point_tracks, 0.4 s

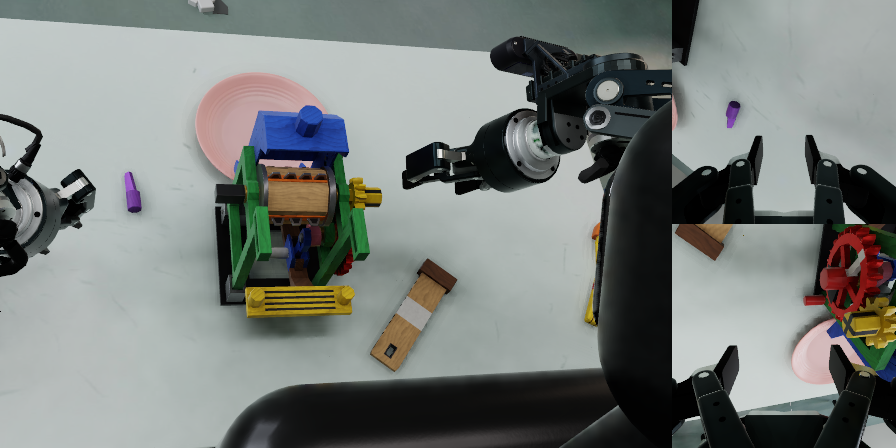R 113 -48 853, -49 18 86, -87 -7 -48, 72. L -305 9 805, -8 13 99, -77 62 -14, 41. Camera 857, 27 -45 -85
0: (504.0, 156.0, 0.751)
1: (464.7, 186.4, 0.876)
2: (400.1, 178.6, 0.831)
10: (18.6, 217.7, 0.687)
11: (33.1, 250.0, 0.801)
12: (79.4, 215.0, 0.810)

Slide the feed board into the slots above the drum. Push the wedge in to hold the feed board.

0: (503.2, 170.3, 0.782)
1: (472.7, 209.8, 0.904)
2: (407.8, 190.4, 0.869)
10: (80.8, 196.8, 0.725)
11: (79.0, 236.8, 0.835)
12: (129.7, 211.8, 0.847)
